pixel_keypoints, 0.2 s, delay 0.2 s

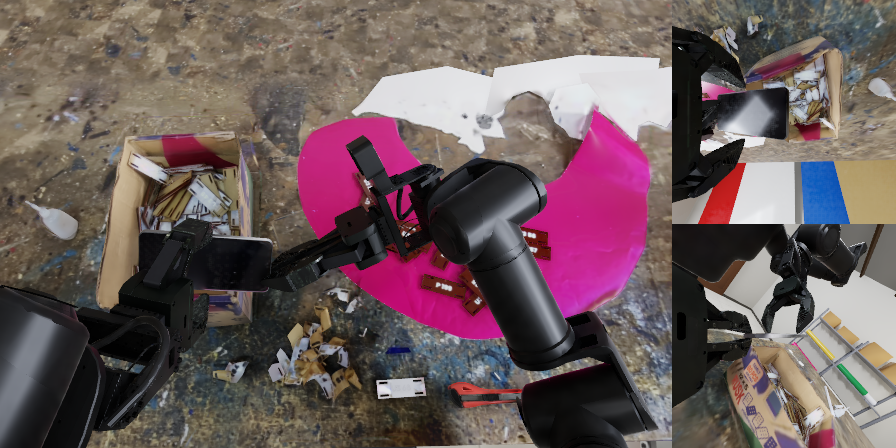R -93 78 579, -90 43 0, -17 -37 91, 9. L -163 48 561, 16 -33 93, 15 -92 -35, 92. Camera 748, 0 -42 -91

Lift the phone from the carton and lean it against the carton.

R511528499435589505434578492 L326630473378500478373617480
